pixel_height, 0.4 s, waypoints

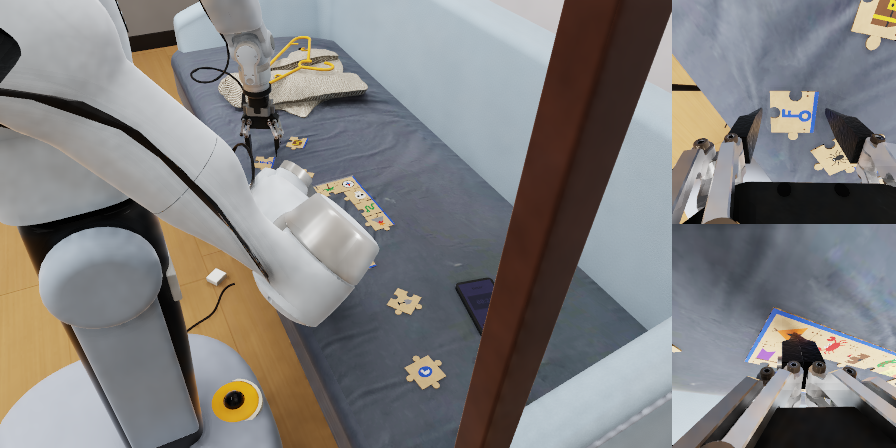R -15 812 829, 30 88 37, -78 0 63, 0. L -196 799 1240, 0 100 -1, 100 0 -6, 63. Camera 823, -1 64 77, 100 1 0

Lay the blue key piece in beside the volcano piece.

R333267011500500500500 L264153024500500500501
